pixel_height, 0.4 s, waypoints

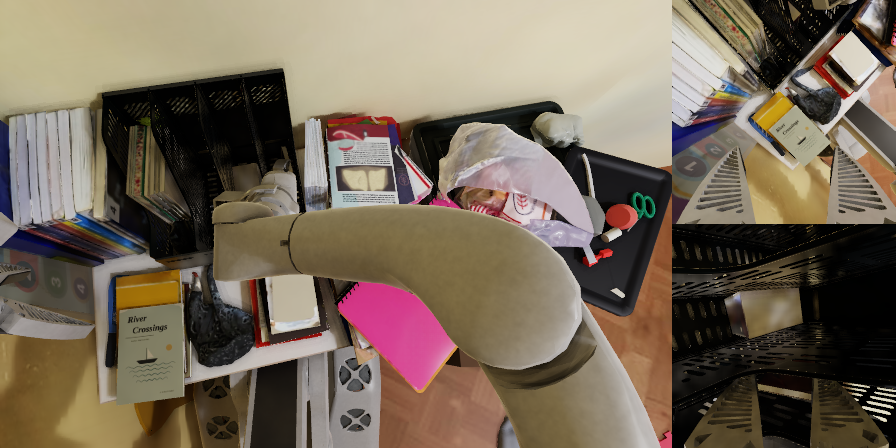R -82 733 324, 2 79 61, -2 -61 79, 75. L -370 529 51, 7 100 2, 81 -4 -58, 119. Camera 832, 3 95 30, 100 -3 0

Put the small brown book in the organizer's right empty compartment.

R286182097500500501515
